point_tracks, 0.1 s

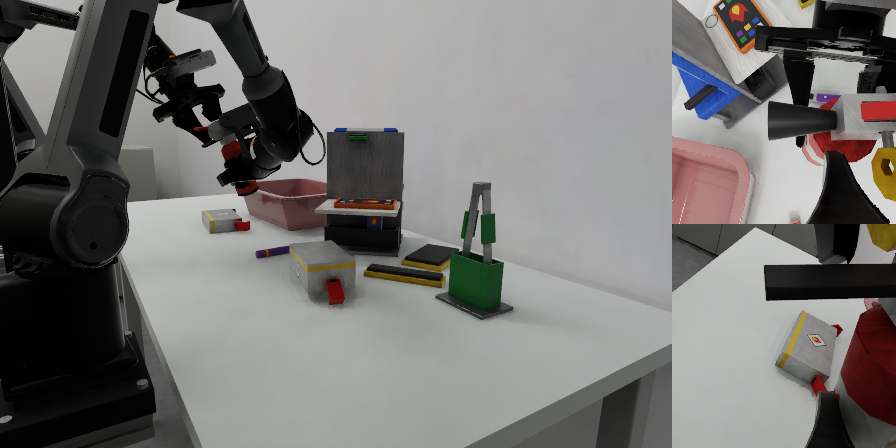R -175 -96 842, -48 16 86, 73 -48 49, 43. L -226 -170 825, 61 79 -1, -64 49 -59, 36. Camera 243, 0 -97 -22
0: (265.3, 154.5, 0.738)
1: (229.3, 180.2, 0.826)
2: (256.9, 166.1, 0.857)
10: (174.2, 80.9, 0.826)
11: (201.5, 137.6, 0.809)
12: (225.6, 126.5, 0.842)

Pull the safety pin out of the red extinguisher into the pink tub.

0: (265.3, 154.4, 0.738)
1: (239.0, 175.2, 0.836)
2: (247.8, 170.8, 0.846)
10: (173.5, 81.1, 0.825)
11: (209.2, 133.9, 0.818)
12: (217.8, 129.9, 0.830)
